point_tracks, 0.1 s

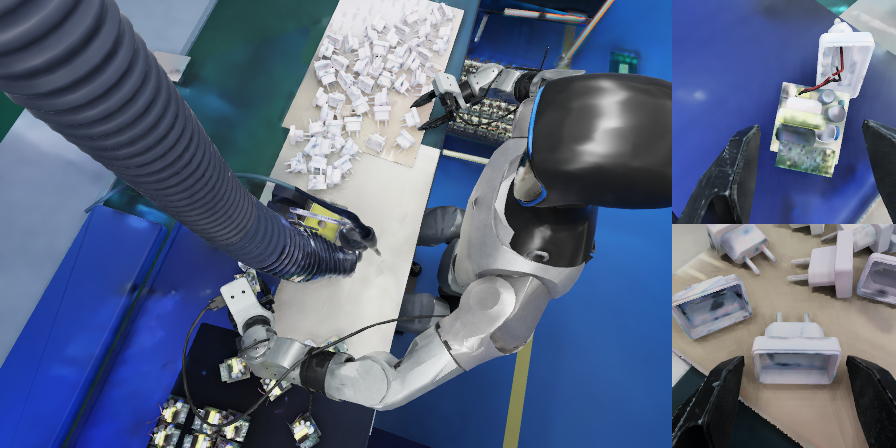R 199 -260 868, -83 34 44, -21 -93 32, 56. L -179 131 721, -35 -46 82, 89 -42 14, 53. Camera 758, 0 -32 -95
0: (467.0, 92.2, 0.815)
1: (422.4, 130.2, 0.856)
2: (413.6, 104.3, 0.880)
10: (257.3, 331.1, 0.623)
11: (263.9, 281.1, 0.727)
12: (230.3, 297.3, 0.716)

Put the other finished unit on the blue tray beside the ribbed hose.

0: (482.8, 80.6, 0.786)
1: (435.8, 120.4, 0.827)
2: (426.3, 93.4, 0.852)
10: (263.2, 345.6, 0.584)
11: (269.5, 292.0, 0.690)
12: (232.7, 308.5, 0.676)
